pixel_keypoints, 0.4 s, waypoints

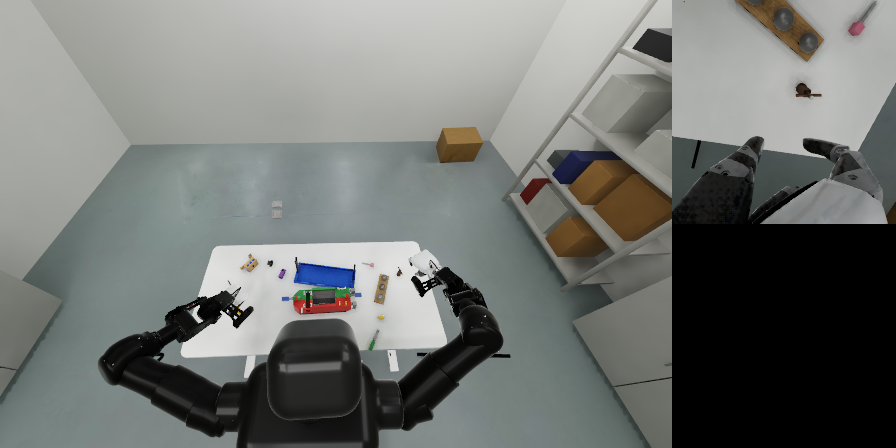R 330 194 1080, -9 46 88, -35 -85 41, 31, tips 0 123 194, 0 173 211, -15 121 160, -37 126 155, -59 132 151. L -416 354 1062, -26 73 63, 38 -52 76, 16, tips 6 109 200, 7 161 212, 18 115 159, 40 119 155, 62 123 151. Camera 1141, 2 -63 -77

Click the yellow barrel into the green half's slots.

R588554500581578498573558502i500500500 L423584463424605465419609478
